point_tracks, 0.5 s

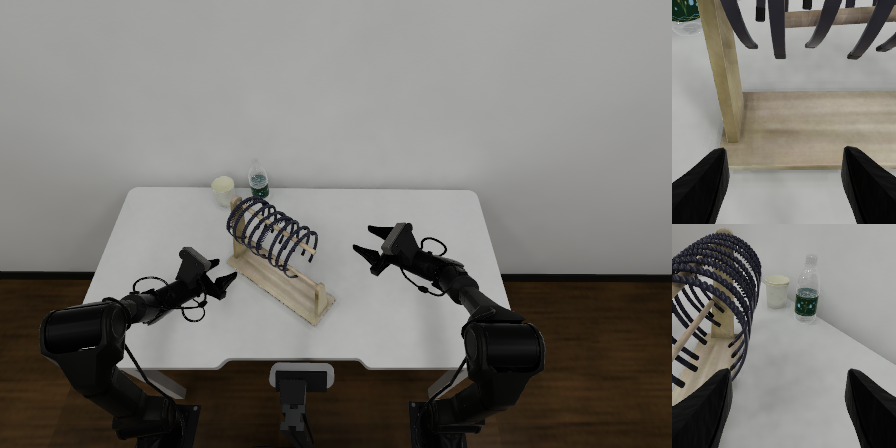R 72 39 899, -78 -33 54, 60 -66 45, 60. L -299 120 980, 50 -29 82, 81 49 -33, 60. Camera 982, 2 -57 -82
0: (408.8, 258.9, 0.835)
1: (356.2, 251.5, 0.881)
2: (374.4, 229.2, 0.917)
10: (186.4, 288.5, 0.882)
11: (234.7, 277.1, 0.967)
12: (213.5, 261.4, 0.993)

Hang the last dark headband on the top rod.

done
